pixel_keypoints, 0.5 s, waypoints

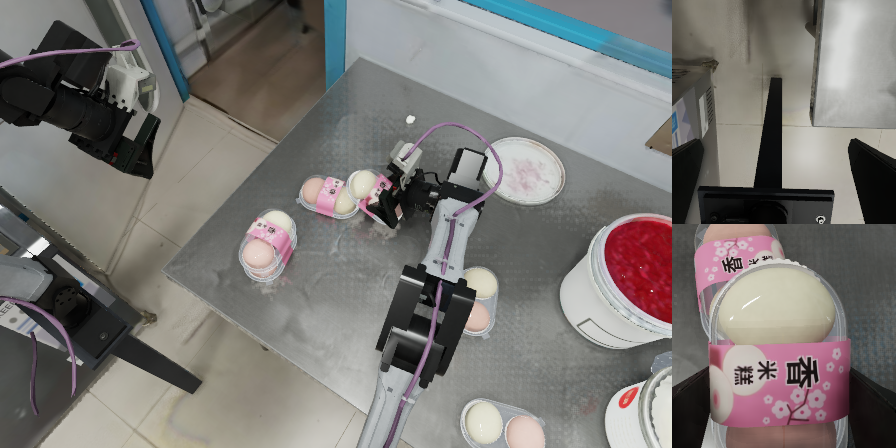R 91 -63 892, -78 -30 55, 54 -76 36, 75. L -359 -112 744, 23 12 96, 86 45 -26, 87. Camera 823, 0 -49 -87

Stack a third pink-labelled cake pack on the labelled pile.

R536519356489486417531469405 L239372500319424499273385501
